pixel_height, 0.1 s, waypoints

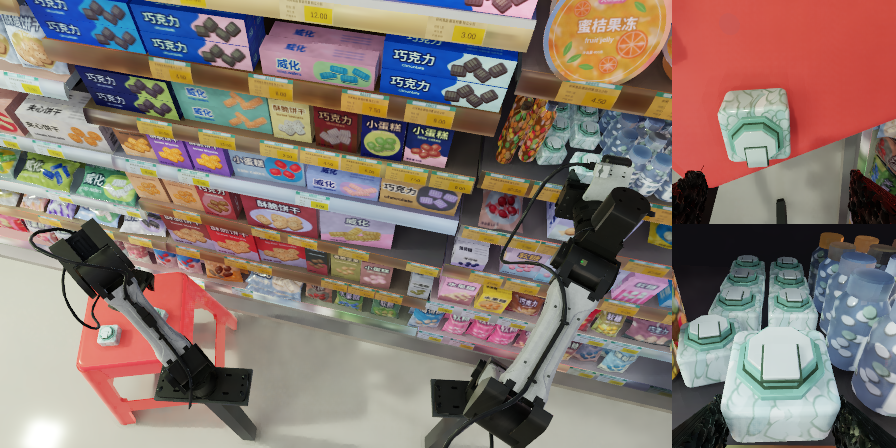R 461 702 549, 27 21 94, 96 -4 -27, 52. L -526 1199 523, 14 99 0, 34 -5 94, 71. Camera 1315, 0 84 54, 100 0 0

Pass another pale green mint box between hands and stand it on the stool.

R571199602498502501459 L163298145496495494501
